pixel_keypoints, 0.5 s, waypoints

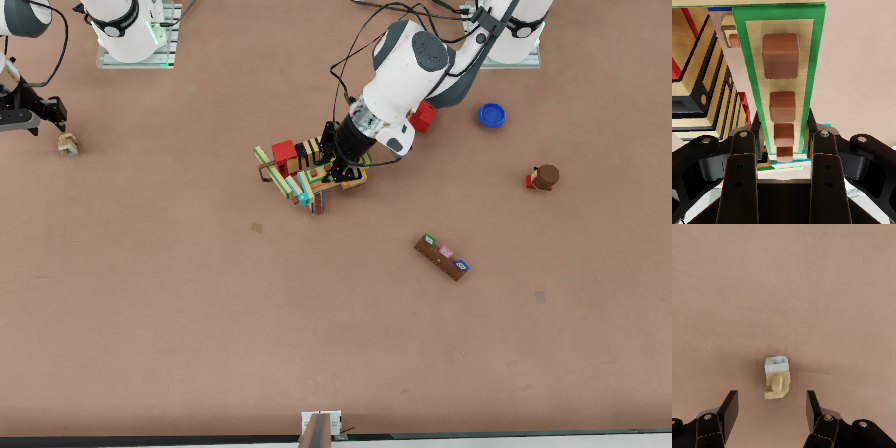R -677 -224 1055, -4 35 94, -98 15 -10, 59. L -24 -111 949, -48 45 75, 35 89 -30, 32. Camera 1050, 2 -32 -95

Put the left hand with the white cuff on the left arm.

R191328540237366535208374537 L517372500491428505487416495
